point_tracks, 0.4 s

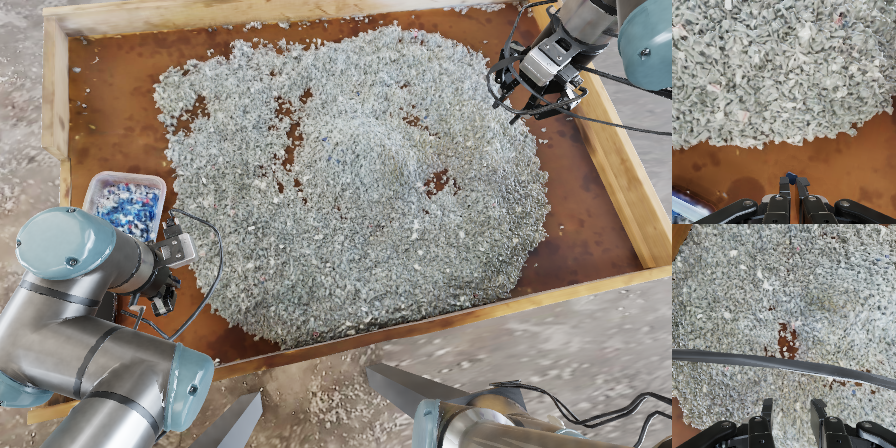R 296 -197 598, -9 30 95, -65 -74 18, 34. L -306 111 647, -9 31 95, 38 89 -25, 8. Camera 730, 9 -31 -95
0: (557.6, 55.9, 0.484)
1: (520.9, 120.1, 0.593)
2: (497.6, 98.3, 0.603)
10: (142.9, 272.3, 0.533)
11: (172.8, 290.8, 0.644)
12: (168.8, 276.7, 0.651)

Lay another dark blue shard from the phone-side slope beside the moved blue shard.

0: (557.8, 55.7, 0.484)
1: (521.0, 120.0, 0.593)
2: (497.7, 98.2, 0.603)
10: (127.3, 295.9, 0.557)
11: (158.1, 308.0, 0.668)
12: (155.7, 297.9, 0.673)
